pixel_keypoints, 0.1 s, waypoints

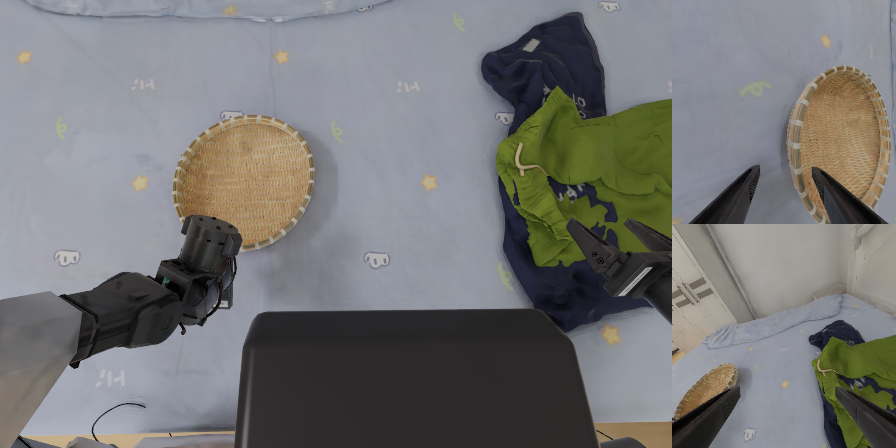R 319 4 453, -24 -64 73, 95 0 32, 92. L -183 62 658, 1 -16 99, 5 -99 -16, 49. Camera 750, 0 -29 -96

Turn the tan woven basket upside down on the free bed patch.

R829565544706464534763466541 L345593473377520471375584480
